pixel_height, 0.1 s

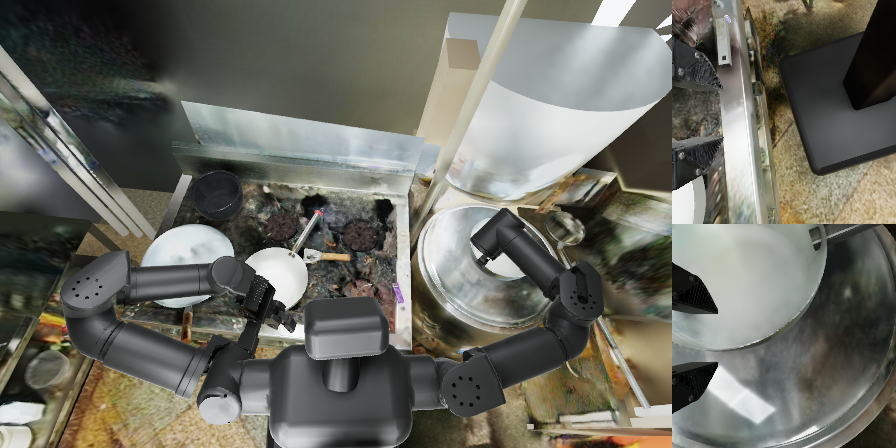R 552 1078 520, 20 97 13, -80 23 -56, 45. L -130 1058 280, 22 97 -7, -94 23 25, 45. Camera 1232, 2 85 52, 100 -3 0

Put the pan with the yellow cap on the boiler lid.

R488257187500500500501 L284327174500500500501
